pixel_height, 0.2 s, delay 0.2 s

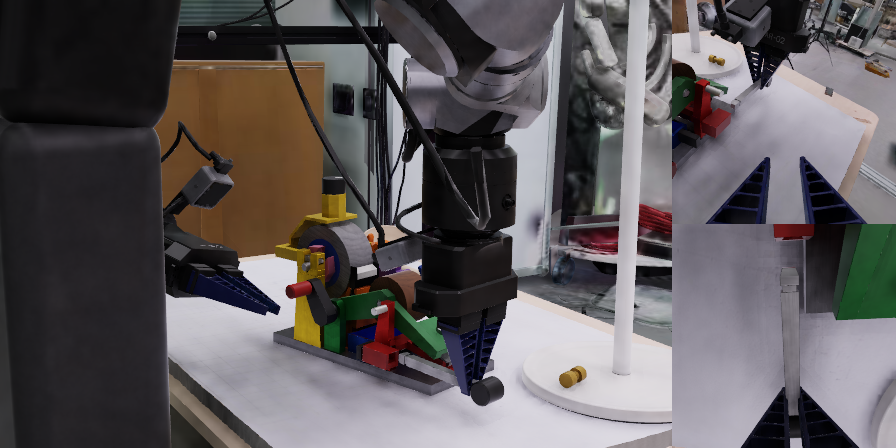R 130 351 905, -4 100 4, 71 0 70, 10. L -72 291 968, 85 24 -48, -42 -25 -87, 25. Camera 385, 0 21 98, 100 0 0

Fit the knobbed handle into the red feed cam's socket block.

R468387029500500500490 L266306094500500500501
